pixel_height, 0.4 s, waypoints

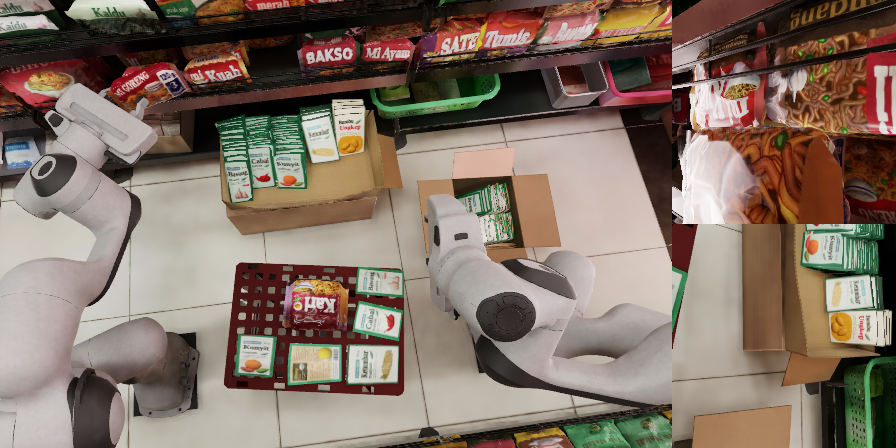R 176 782 194, -13 82 55, -10 -57 82, 76. L -416 764 491, 54 1 84, -84 1 54, 45. Camera 1273, 0 96 28, 100 0 0

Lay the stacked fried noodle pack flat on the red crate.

R431241491500500500501 L127109511501500500497
